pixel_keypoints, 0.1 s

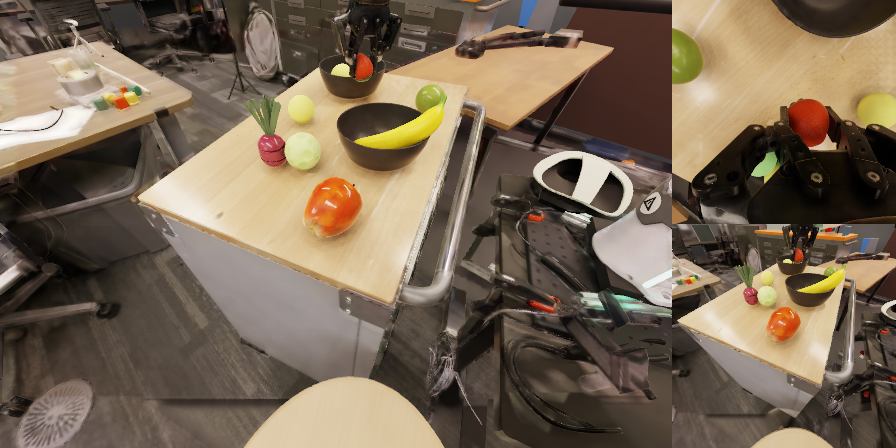R 56 -324 570, -3 67 74, -93 26 -27, 42. Camera 310, -1 -67 -75

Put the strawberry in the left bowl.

R549156343547281358535282382
